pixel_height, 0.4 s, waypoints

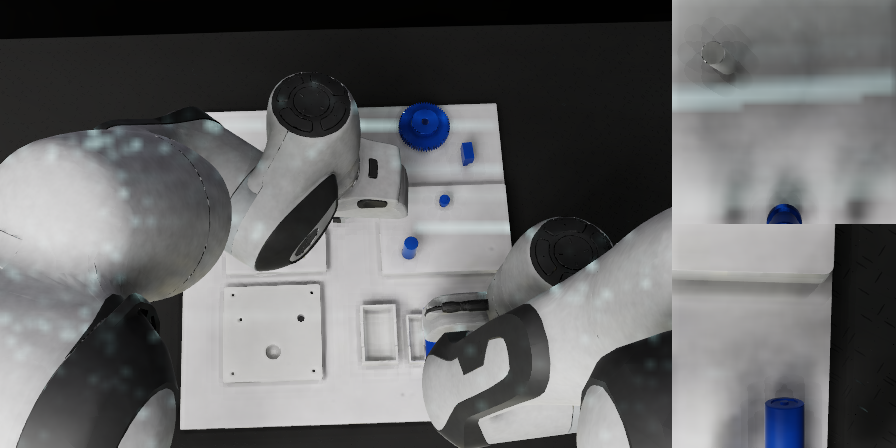R 193 981 214, 0 100 0, 100 0 7, 35. L -20 978 350, 0 100 0, 100 0 -4, 33. Camera 1006, 0 95 33, 100 0 0

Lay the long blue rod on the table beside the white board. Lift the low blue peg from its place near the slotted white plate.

R508330021500500500503 L320213025500501500503
